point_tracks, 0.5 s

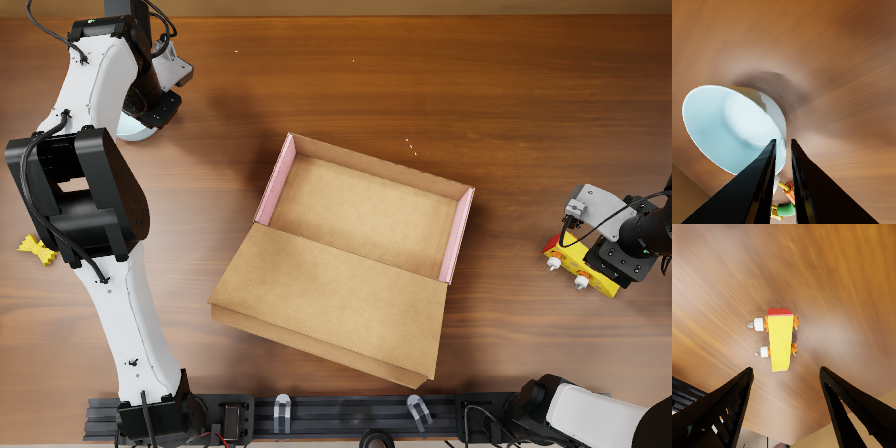R 406 34 702, 7 18 98, 60 -79 10, 68. L -328 -190 833, -21 19 96, 84 53 8, 17. Camera 788, 0 -30 -95
0: (653.2, 234.2, 0.584)
1: (589.4, 270.1, 0.698)
2: (621.0, 223.4, 0.707)
10: (139.9, 86.2, 0.718)
11: (161.7, 123.7, 0.835)
12: (143.7, 112.4, 0.832)

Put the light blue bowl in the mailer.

0: (653.3, 234.2, 0.584)
1: (589.5, 270.2, 0.698)
2: (621.1, 223.4, 0.707)
10: (129.5, 68.1, 0.649)
11: (158.4, 108.1, 0.766)
12: (147.8, 102.1, 0.766)
